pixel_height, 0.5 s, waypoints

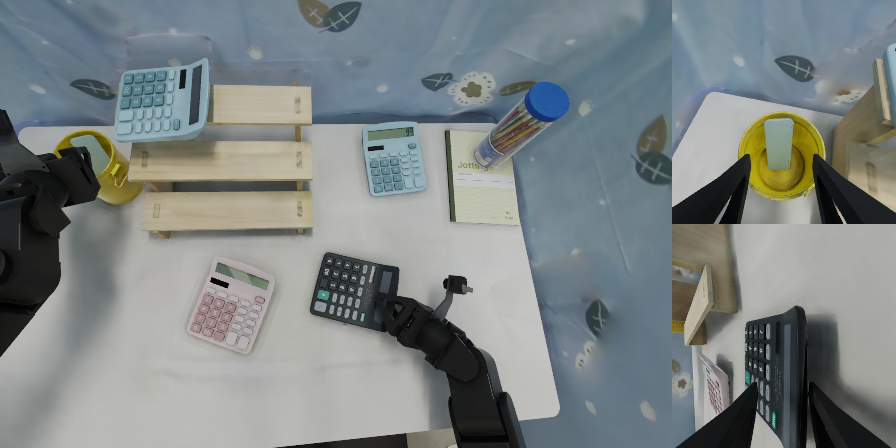R 142 619 35, -57 59 57, 64 75 -15, 39. L -363 498 235, -21 59 78, 96 -2 27, 49. Camera 663, 8 96 27, 100 -8 0

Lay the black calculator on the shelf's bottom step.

R383300030499499501494 L054181189502502502501
